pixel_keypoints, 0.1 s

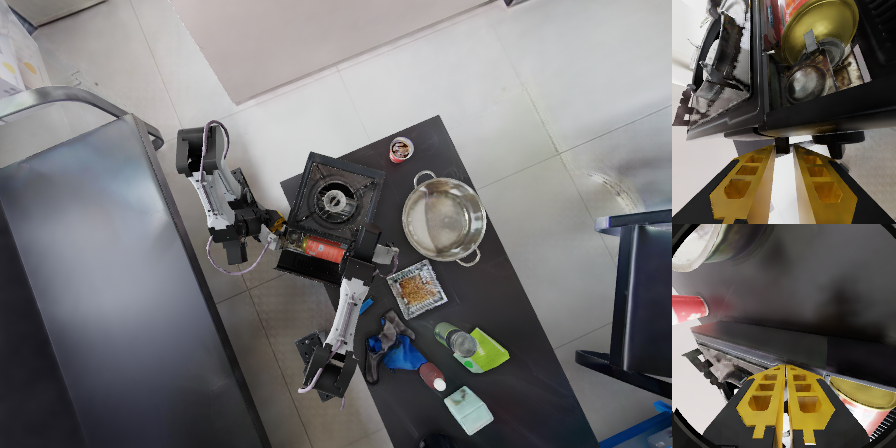R 87 42 1126, 14 -31 94, -24 91 34, 0. L -179 -7 1173, 73 -14 67, -31 81 50, 16. Camera 1217, 1 -10 -99

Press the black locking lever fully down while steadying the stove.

R523544509526519510524528510 L412501519442498521444488526
